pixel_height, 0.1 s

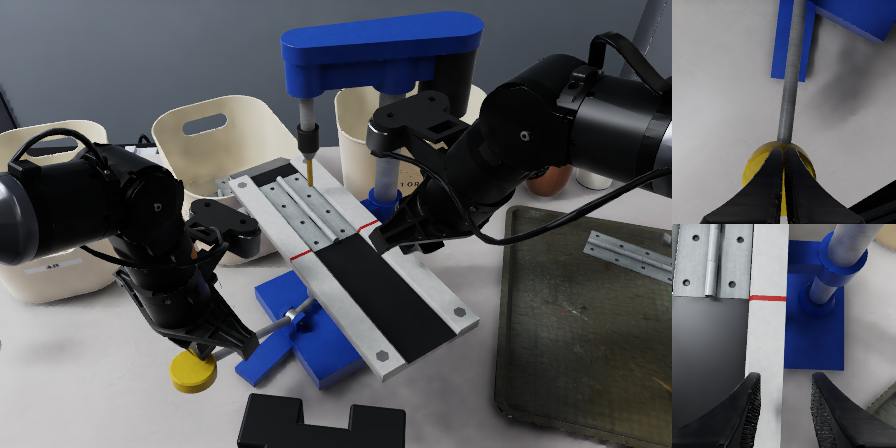R 82 382 402, -26 88 40, 83 0 56, 30. L -139 474 335, 7 99 11, 84 0 -55, 0. Camera 597, 0 68 74, 100 0 0

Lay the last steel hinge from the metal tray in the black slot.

R493226215499489498501 L203344122
